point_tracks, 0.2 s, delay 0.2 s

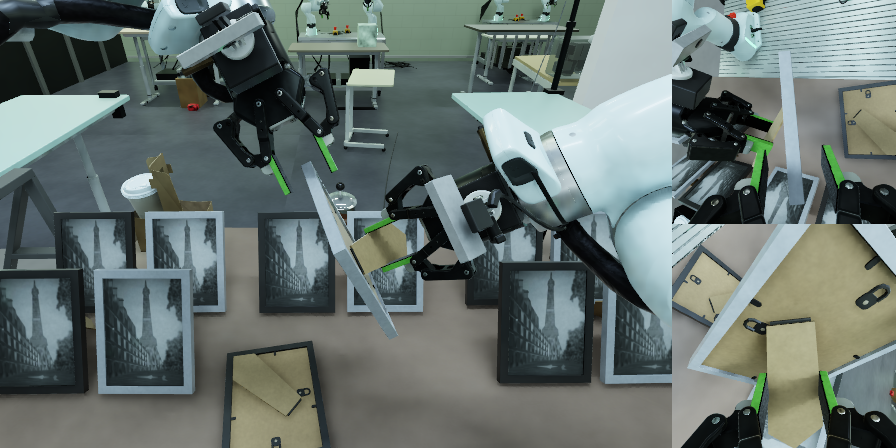R 60 28 489, -76 37 54, -41 -91 6, 48. L -31 -55 435, 44 89 10, -90 43 8, 53. Camera 565, 0 -84 -54
0: (473.9, 208.6, 0.424)
1: (395.0, 270.8, 0.487)
2: (372.7, 221.6, 0.490)
10: (259.3, 75.4, 0.423)
11: (279.8, 189.0, 0.438)
12: (337.3, 160.5, 0.432)

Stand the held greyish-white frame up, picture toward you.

0: (473.8, 208.7, 0.424)
1: (388.5, 256.6, 0.488)
2: (379.0, 235.7, 0.489)
10: (269.7, 96.6, 0.424)
11: (305.4, 201.4, 0.438)
12: (330.9, 188.9, 0.436)
